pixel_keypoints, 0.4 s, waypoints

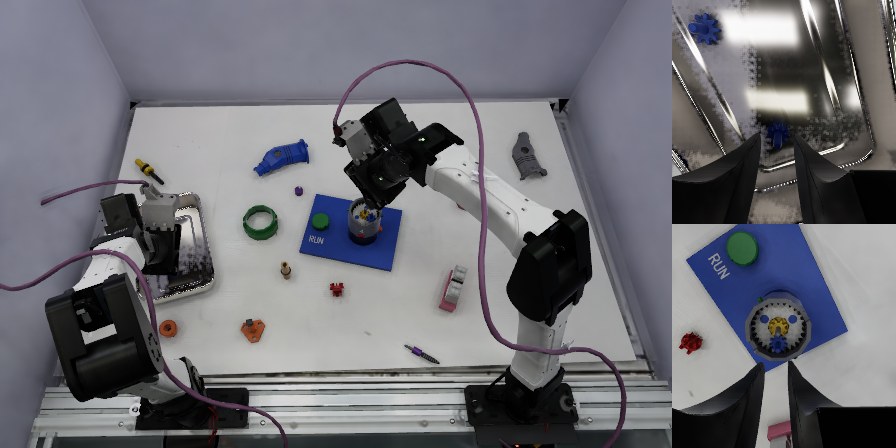R 70 -50 954, -38 15 91, 66 -64 38, 20. L -352 85 1025, 3 2 100, 100 5 -3, 28. Camera 969, 1 -50 -87

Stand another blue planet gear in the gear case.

R566442500528473499543452501 L311566500339560501330559500
